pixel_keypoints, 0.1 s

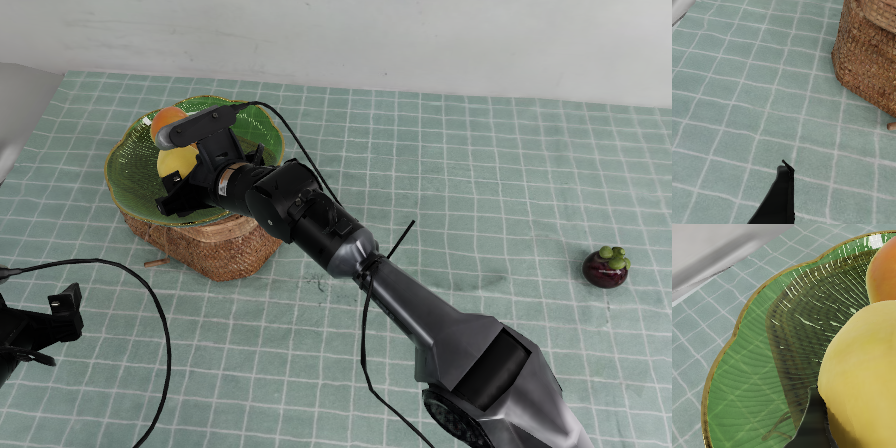R -195 -64 690, -66 -17 74, 71 -47 52, 58. L -346 86 604, -12 -34 93, 99 -12 8, 80. Camera 739, 0 -57 -82

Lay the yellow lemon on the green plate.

R397443499318453491382405507 L151702500248603500156620499
